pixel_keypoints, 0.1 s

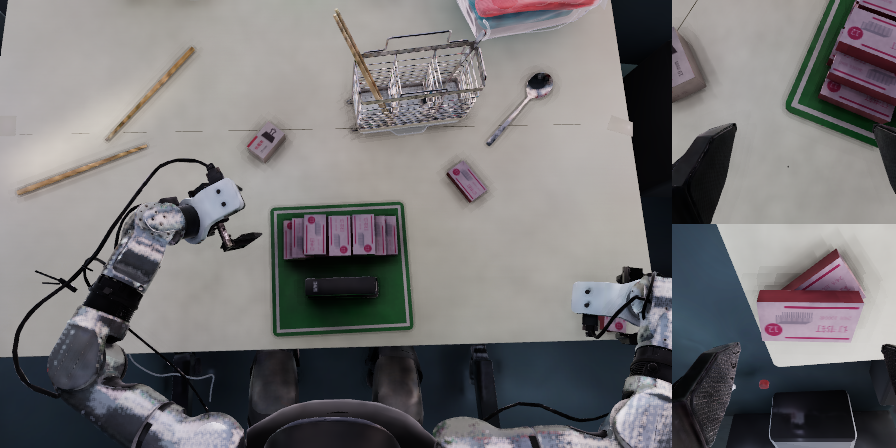R 459 137 787, 24 24 94, 14 -97 21, 79. L -143 -18 794, 63 -14 76, 42 89 -18, 78. Camera 863, 1 -21 -98

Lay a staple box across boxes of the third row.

R815620498787680497789582499 L347499500425526499399442501
